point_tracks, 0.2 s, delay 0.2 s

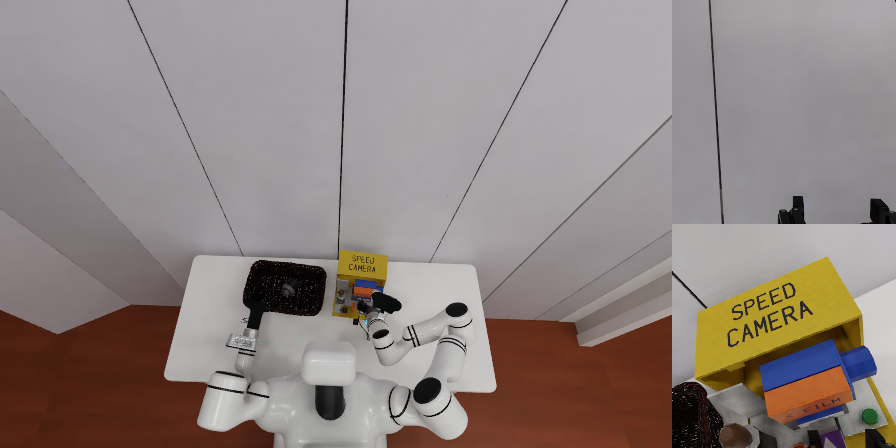R 114 292 1327, -6 -11 99, 90 43 10, 41. L -268 244 1350, 18 -92 34, 98 21 5, 62. Camera 1435, 1 -52 -85
0: (373.1, 318.0, 1.208)
1: (360.3, 302.3, 1.324)
2: (375.5, 309.4, 1.330)
10: (253.7, 324.8, 1.310)
11: (273.3, 293.5, 1.352)
12: (251.1, 289.0, 1.348)

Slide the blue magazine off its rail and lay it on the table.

0: (382.9, 330.6, 1.218)
1: (368.2, 303.3, 1.313)
2: (378.9, 312.7, 1.339)
